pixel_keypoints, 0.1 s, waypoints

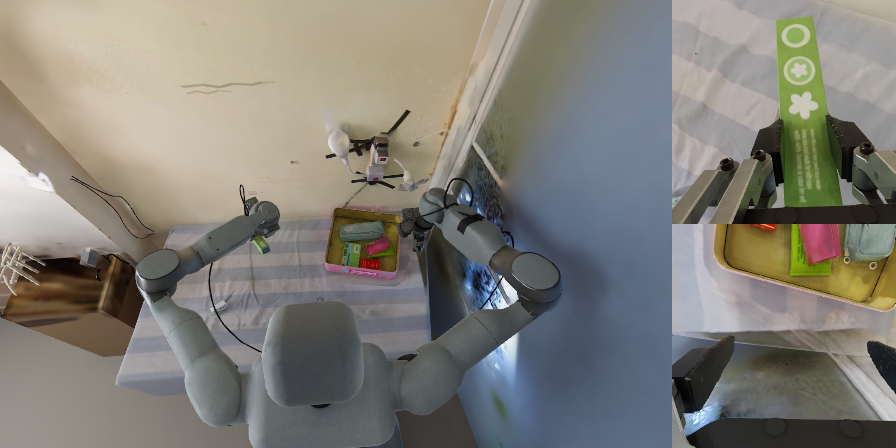R 283 53 1335, -1 34 94, -11 -93 34, 100. L -314 53 1404, -29 29 91, 84 -39 39, 28. Camera 1357, -1 -53 -85

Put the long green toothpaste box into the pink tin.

R582505499579546498572497501 L431505501433515499428518508
